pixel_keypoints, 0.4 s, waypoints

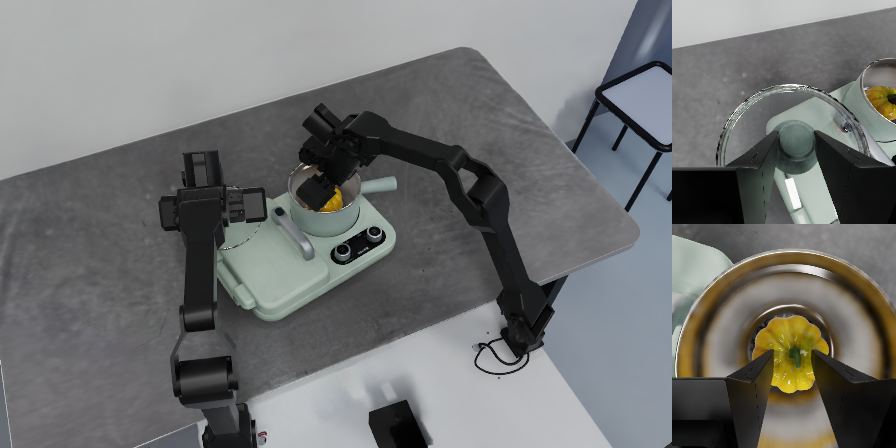R -23 -78 1380, -30 37 88, 60 -64 48, 31. L -224 -34 1204, -9 -11 99, 99 -10 8, 25. Camera 1184, 1 -60 -80

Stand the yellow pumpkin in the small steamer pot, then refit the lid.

R506406497480457495497431499 L376482500388473499378474501
